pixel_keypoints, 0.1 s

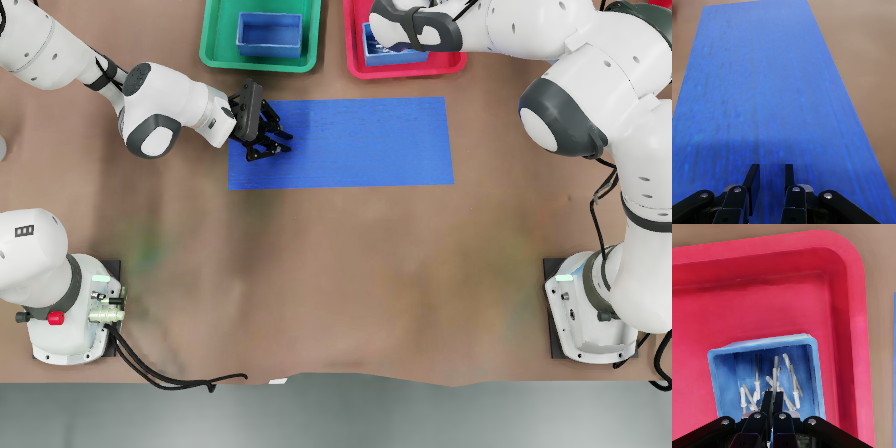R 148 -408 1339, 3 21 98, -2 98 -21, 5. L -111 -177 1316, 70 23 67, -11 97 -22, 24. Camera 1257, -1 -23 -97

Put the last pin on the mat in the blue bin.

R571177500565218499565230500 L405350501447395501451363502
